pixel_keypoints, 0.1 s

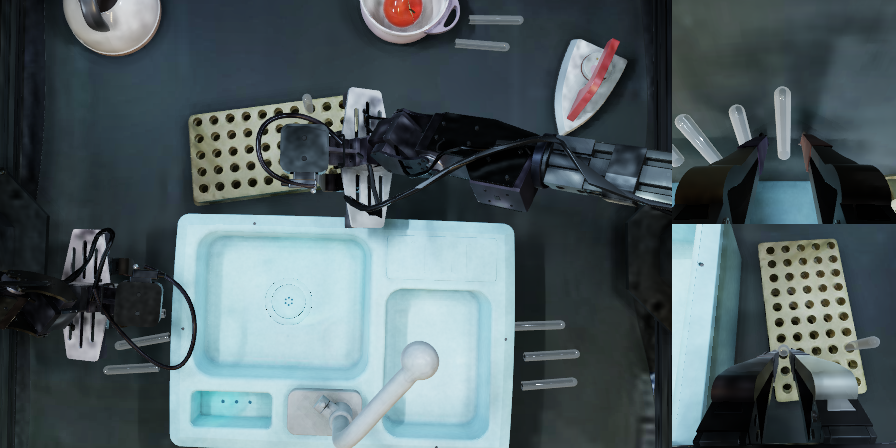R -20 -67 800, -55 3 84, 0 -100 3, 9. L -259 84 859, 34 4 94, 4 -100 3, 25. Camera 875, 0 -4 -100

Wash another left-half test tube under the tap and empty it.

R543402506484430505484406505 L233600513295578513294601515
